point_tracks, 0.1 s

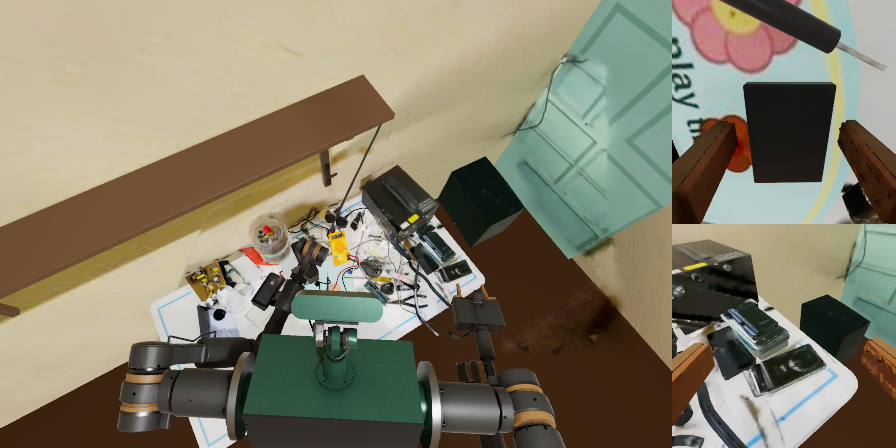R 447 212 1212, 6 -70 71, 100 6 -3, 72. L -109 182 1410, 0 41 91, -45 -81 37, 47. Camera 1367, -1 -42 -91
0: (478.2, 319.7, 1.126)
1: (456.4, 286.9, 1.213)
2: (484.3, 288.7, 1.210)
10: (305.3, 261.1, 1.301)
11: (304.1, 263.7, 1.423)
12: (311.4, 278.5, 1.398)

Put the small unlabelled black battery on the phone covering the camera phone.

0: (478.2, 319.8, 1.126)
1: (456.5, 287.0, 1.213)
2: (484.2, 288.6, 1.211)
10: (305.3, 261.2, 1.301)
11: (304.1, 263.7, 1.423)
12: (311.5, 278.6, 1.398)
